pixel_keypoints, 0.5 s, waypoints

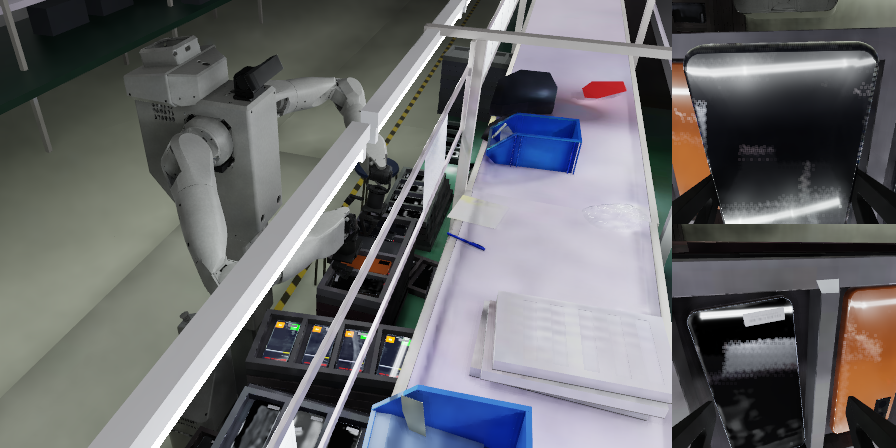R 40 138 1916, 7 69 72, 33 -70 63, 79. L 118 17 2081, -16 90 42, 32 -35 88, 78. Camera 1603, 0 -83 -56

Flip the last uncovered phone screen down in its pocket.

R513526509508583498517558501 L539468496537501501529520510
